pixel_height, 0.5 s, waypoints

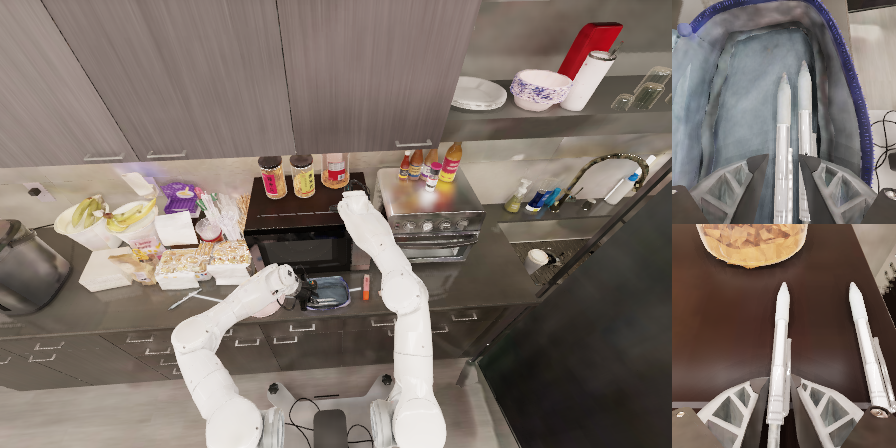R 38 819 837, -6 70 71, 100 0 9, 13. L -86 1101 576, 49 86 14, 8 11 -99, 21. Camera 1129, -1 74 67, 100 1 0

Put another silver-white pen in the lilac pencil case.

R346208363499473499487 L307292085501491505501
